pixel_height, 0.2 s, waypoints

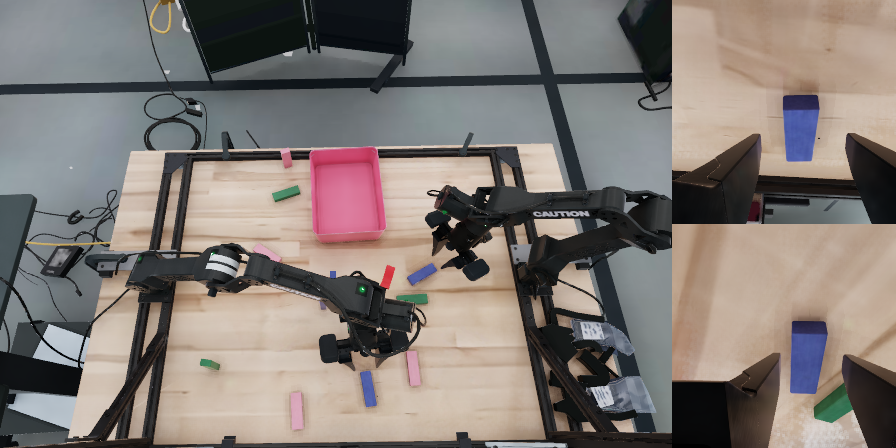R 240 984 360, -36 91 -21, 50 0 -87, 33. L 53 985 116, 7 87 -50, 99 0 14, 45. Camera 1036, -1 91 42, 100 1 0

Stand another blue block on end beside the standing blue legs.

R440259052500501500499 L365365051
